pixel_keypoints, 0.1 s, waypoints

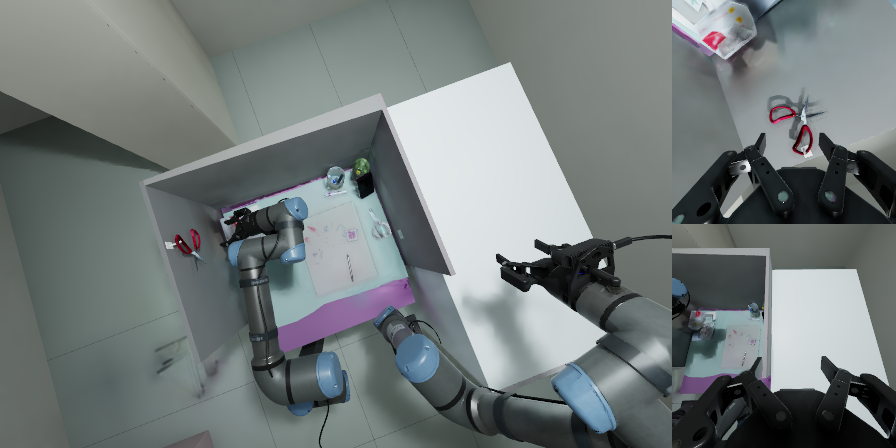R 411 59 599, -14 -37 92, 94 -35 1, 87. L -386 35 906, -89 27 37, 6 87 -49, 81. Camera 1331, -1 -9 -100

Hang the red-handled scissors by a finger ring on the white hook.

done
